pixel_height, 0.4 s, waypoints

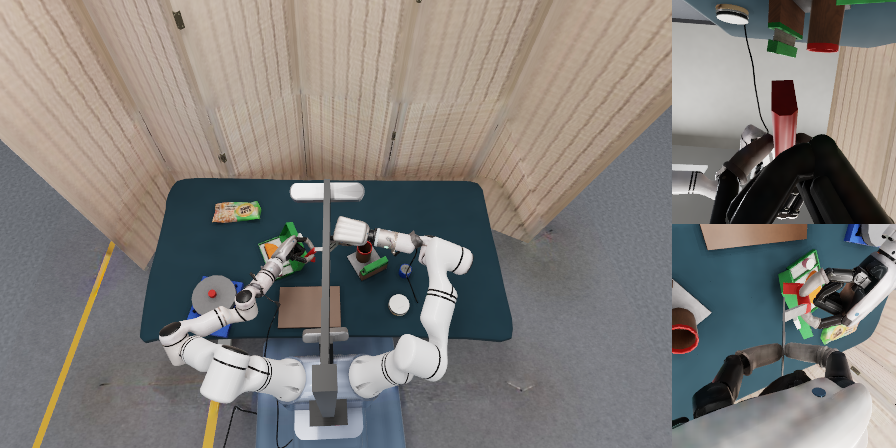R 9 1123 571, -47 86 21, -88 -48 2, 1, tips 15 98 108, 5 107 145, -8 78 94, -25 81 77, -43 76 77. L -67 1204 567, 100 9 3, -3 7 100, 18, tips 17 96 114, 44 113 140, 34 76 79, 51 74 70, 61 80 51. Camera 1396, 1 87 49, 100 -1 0

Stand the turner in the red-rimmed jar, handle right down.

R335241273501500499499 L313253191500500500522t502497506i501509503
